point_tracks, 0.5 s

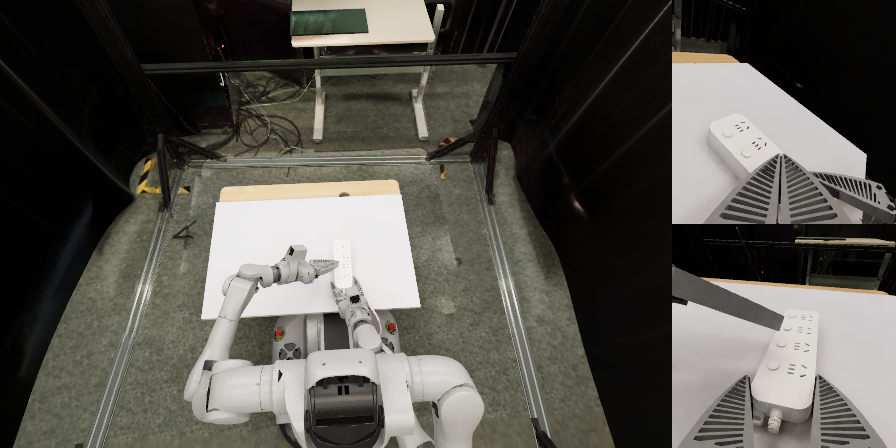R 28 220 1343, -22 -44 87, 96 -24 13, 75. L -1 148 1324, 81 -7 58, 55 41 -73, 0. Camera 1294, -1 -50 -87
0: (351.8, 302.8, 1.238)
1: (331.2, 286.0, 1.337)
2: (355.5, 279.5, 1.349)
10: (307.7, 268.6, 1.254)
11: (337.2, 265.3, 1.316)
12: (334.2, 262.7, 1.331)

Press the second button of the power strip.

0: (351.8, 302.9, 1.238)
1: (333.1, 285.5, 1.338)
2: (353.6, 280.0, 1.348)
10: (308.5, 266.3, 1.260)
11: (337.9, 263.9, 1.321)
12: (335.0, 261.1, 1.336)
